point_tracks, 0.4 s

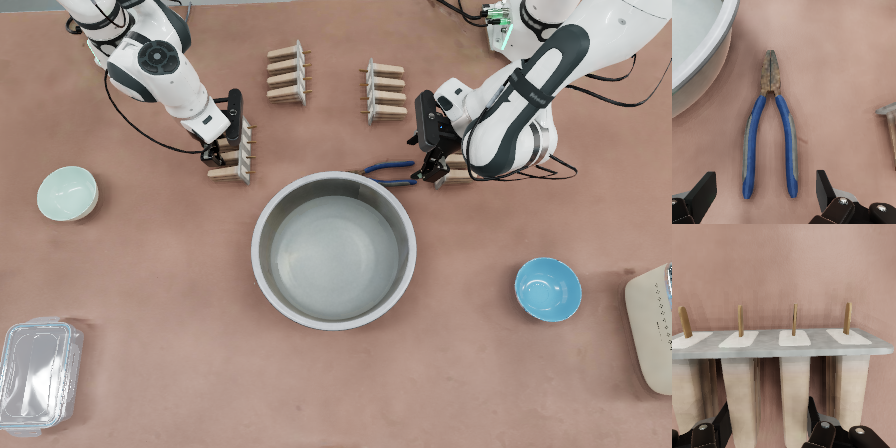R -280 -177 1137, 8 33 94, 2 94 -33, 61. L 174 -146 1069, -47 30 83, -4 -95 32, 84. Camera 1042, -3 -32 -95
0: (203.9, 125.5, 1.024)
1: (222.1, 136.7, 1.151)
2: (220.2, 166.3, 1.124)
10: (447.1, 136.9, 0.970)
11: (410.0, 140.4, 1.086)
12: (414.0, 181.2, 1.053)

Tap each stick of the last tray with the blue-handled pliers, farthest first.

0: (202.4, 124.7, 1.030)
1: (219.6, 143.0, 1.149)
2: (218.8, 157.9, 1.136)
10: (434.4, 144.1, 0.996)
11: (399.3, 147.0, 1.112)
12: (403.1, 187.0, 1.079)
